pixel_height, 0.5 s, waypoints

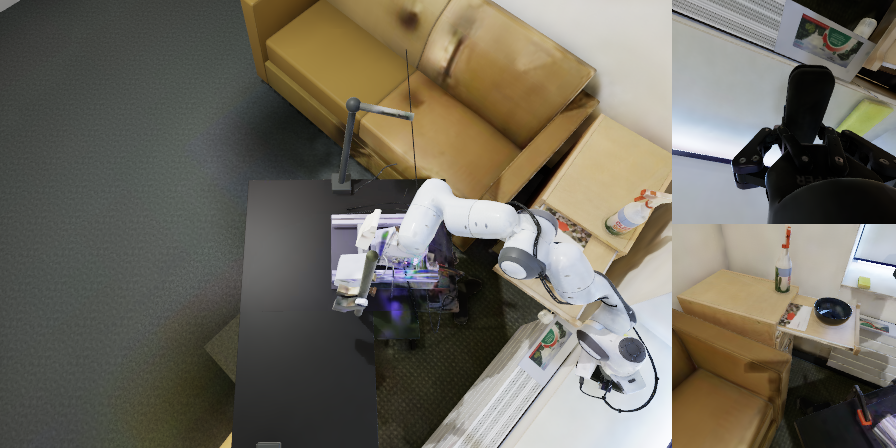R 910 1626 87, 26 95 -15, 45 2 89, 52. Camera 1757, 0 93 37, 100 0 0

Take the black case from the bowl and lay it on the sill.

R605389079501501497460
